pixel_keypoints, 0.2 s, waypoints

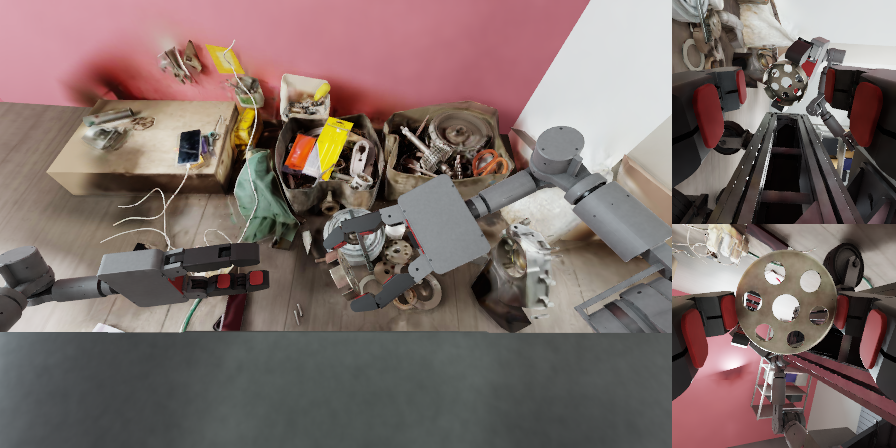R 17 106 696, -86 47 21, 41 87 -26, 106. L -171 97 704, 99 -11 8, 2 -52 -85, 106. Base. Camera 948, 0 -51 -86

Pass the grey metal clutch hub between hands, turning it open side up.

R561537475501535466511593462 L376576490427548490437580485
